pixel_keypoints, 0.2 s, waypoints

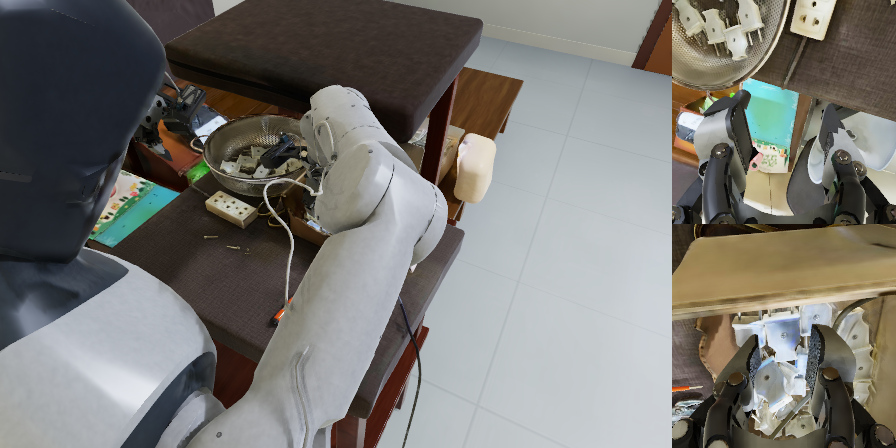R -36 -35 972, -16 54 83, 59 -62 52, 38. L -321 -158 951, 33 55 77, -32 83 -46, 53. Camera 714, 0 -71 -71

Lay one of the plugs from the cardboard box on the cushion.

R491427511475492511490470508 L301316499331405499349360501
